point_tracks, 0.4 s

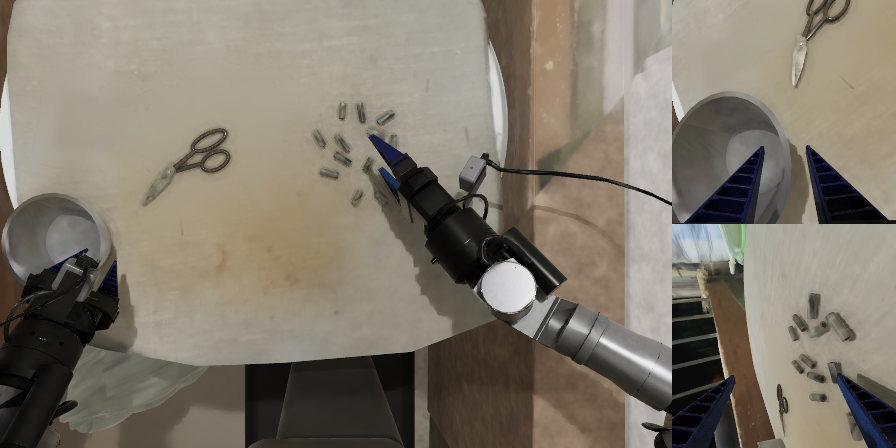R 70 -106 777, -51 -75 42, 22 36 91, 103. L -366 55 762, 6 -64 76, 84 44 31, 43. Camera 847, 3 0 -100
0: (424.9, 213.0, 0.727)
1: (374.6, 136.2, 0.721)
2: (385.2, 174.1, 0.833)
10: (61.3, 321.4, 0.671)
11: (119.0, 268.2, 0.772)
12: (78.4, 250.9, 0.752)

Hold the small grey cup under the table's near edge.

0: (423.8, 213.6, 0.736)
1: (374.3, 137.6, 0.731)
2: (384.7, 175.2, 0.843)
10: (69.1, 318.1, 0.692)
11: (124.5, 266.8, 0.793)
12: (84.6, 249.7, 0.773)
